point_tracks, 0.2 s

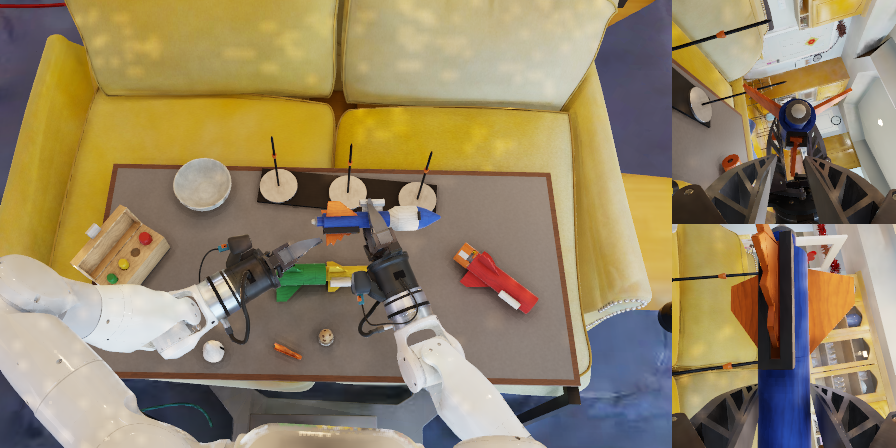R 65 -17 1155, -36 -90 25, 15 -32 -94, 30. L -41 36 1133, 85 -49 21, 14 -17 -98, 19. Camera 1459, 2 -41 -91
0: (396.1, 274.4, 1.125)
1: (368.3, 219.0, 1.178)
2: (373.8, 210.1, 1.131)
10: (255.6, 277.2, 1.107)
11: (314.7, 242.1, 1.114)
12: (312.3, 245.1, 1.152)

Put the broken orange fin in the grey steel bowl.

0: (392.4, 272.2, 1.131)
1: (366.6, 214.4, 1.169)
2: (368.8, 210.9, 1.150)
10: (255.6, 278.2, 1.109)
11: (314.5, 243.1, 1.116)
12: (312.2, 246.0, 1.153)
